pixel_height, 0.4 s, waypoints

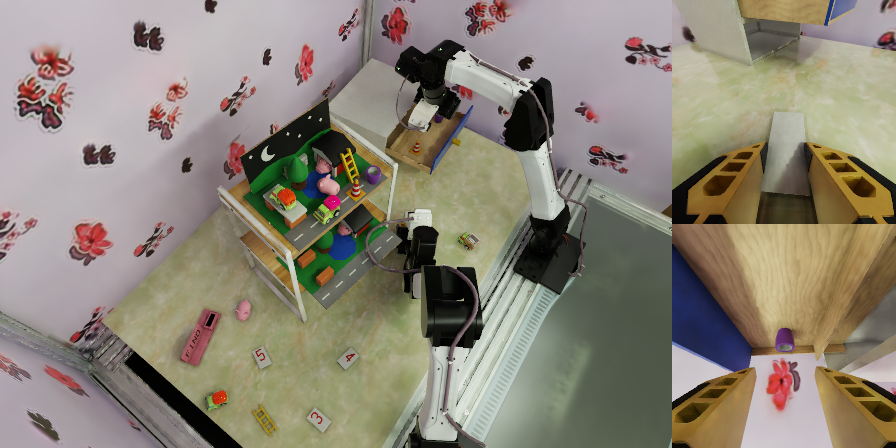R 284 864 905, 30 86 41, -80 0 59, 57. L 206 1011 602, 3 43 90, 100 0 -4, 38. Camera 1024, 0 86 52, 100 0 0

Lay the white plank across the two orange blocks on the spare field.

R438107161500500500501 L418227042496499501489
